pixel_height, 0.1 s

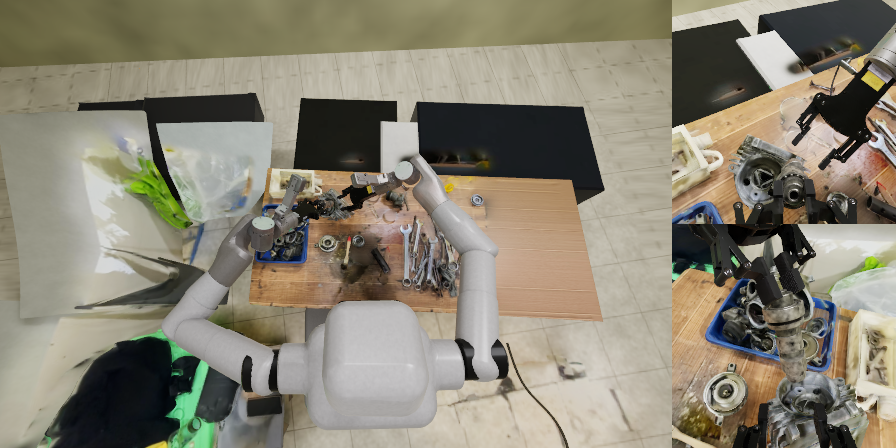R 15 1028 436, -82 55 -16, -23 -7 97, 40. L -71 958 398, 56 58 59, 81 -20 -56, 18. Camera 1220, -1 95 32, 100 1 0

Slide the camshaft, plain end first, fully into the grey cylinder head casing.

R342206162493504501501 L318204242494498505482
